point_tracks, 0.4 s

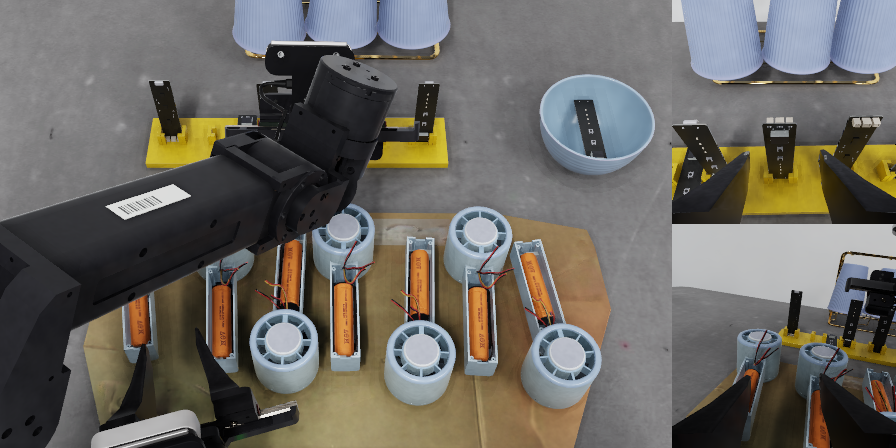R -131 103 655, -24 -80 55, 96 -26 5, 40. L -12 -113 800, 0 -43 90, 100 1 0, 38. Camera 700, 0 -55 -83
0: (195.7, 500.0, 0.589)
1: (137.1, 362.6, 0.654)
2: (209.7, 342.8, 0.657)
10: (321.1, 152.1, 0.692)
11: (353.0, 108.9, 0.800)
12: (293.8, 108.4, 0.800)

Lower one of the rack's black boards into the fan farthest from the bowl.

0: (195.8, 500.1, 0.589)
1: (137.3, 362.6, 0.654)
2: (209.4, 343.0, 0.657)
10: (318.0, 151.3, 0.720)
11: (350.8, 106.5, 0.827)
12: (292.9, 106.1, 0.827)
